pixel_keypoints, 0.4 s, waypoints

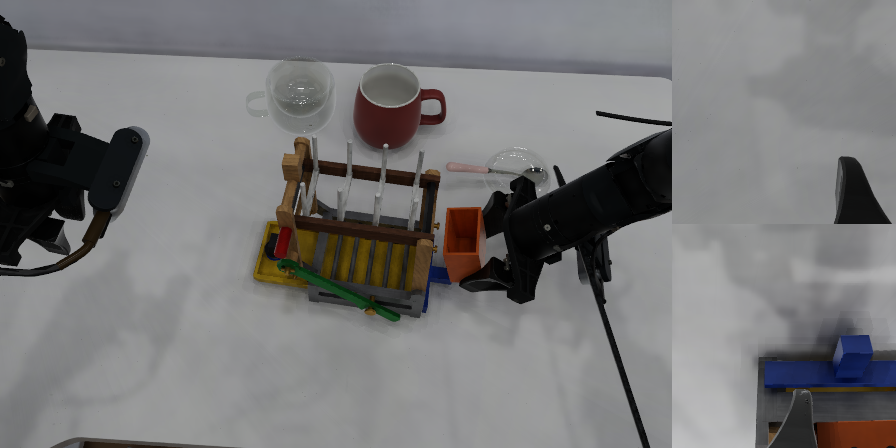R 158 40 722, -55 37 75, -17 83 -53, 60. L -255 5 595, -5 53 85, -14 83 -53, 29. Camera 694, 0 -54 -84

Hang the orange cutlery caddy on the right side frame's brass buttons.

R723493499638530484636574513 L183388500219544498241473502
